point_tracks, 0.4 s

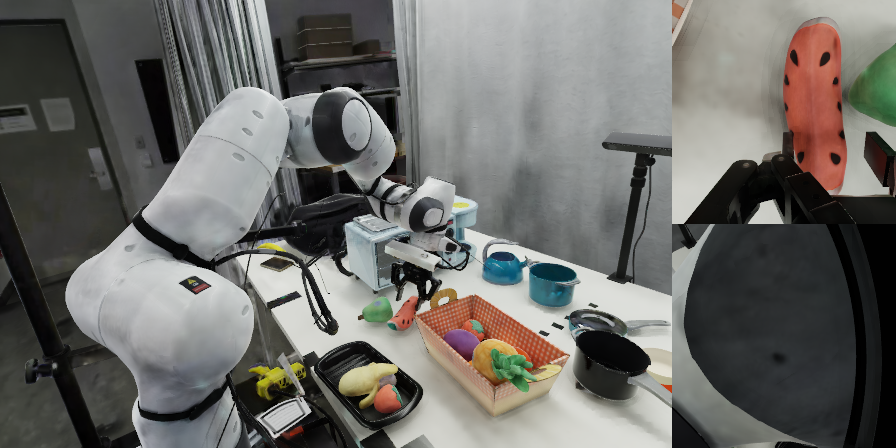R 199 215 998, -19 94 28, -77 -32 56, 56. Camera 614, -13 -93 -33
0: (419.4, 262.5, 0.965)
1: (420.8, 308.6, 0.977)
2: (396.5, 296.5, 1.019)

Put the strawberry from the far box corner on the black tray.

0: (420.4, 233.6, 0.927)
1: (422.0, 281.8, 0.939)
2: (396.7, 270.5, 0.982)
